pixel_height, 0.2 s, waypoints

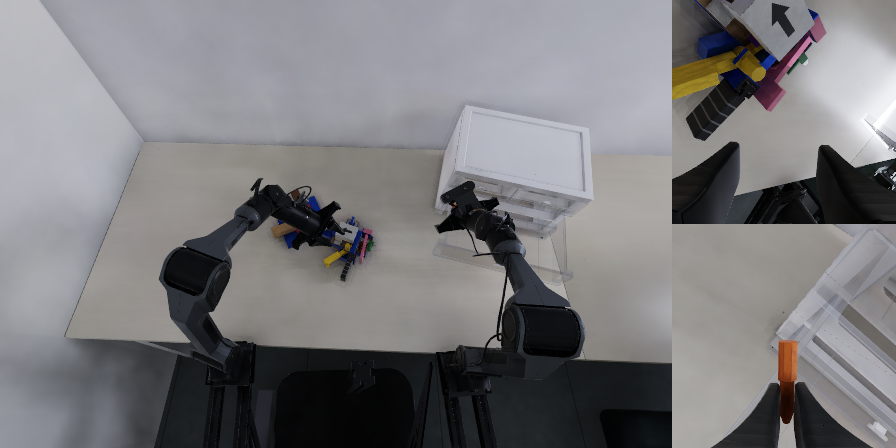R 320 824 466, -3 77 64, 90 -26 36, 7. L -14 837 395, 66 75 -6, 69 -58 44, 42. Camera 992, -1 89 46, 100 1 0

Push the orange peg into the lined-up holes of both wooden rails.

R444204175511491498493 L333231170499492492499
